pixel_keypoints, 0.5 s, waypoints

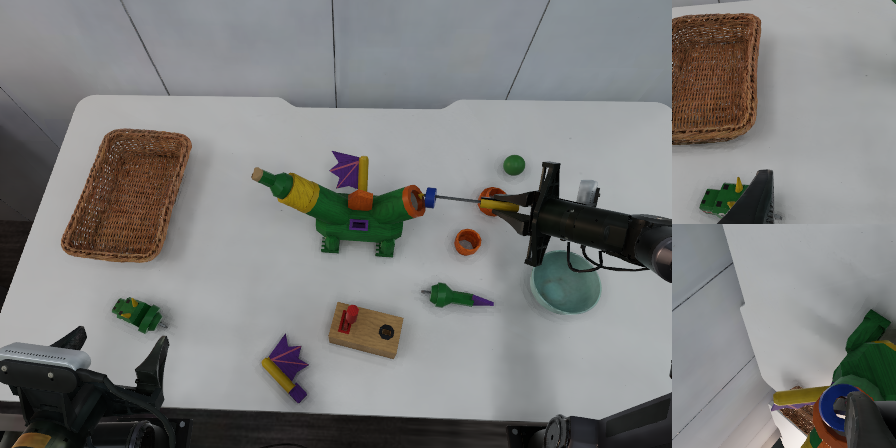R 282 -32 781, -61 -25 75, -6 96 28, 18. L -266 146 567, 11 -54 83, 99 10 -6, 99. Camera 855, -3 -44 -90

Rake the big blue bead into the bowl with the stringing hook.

R738531516670481508667498502 L226811500
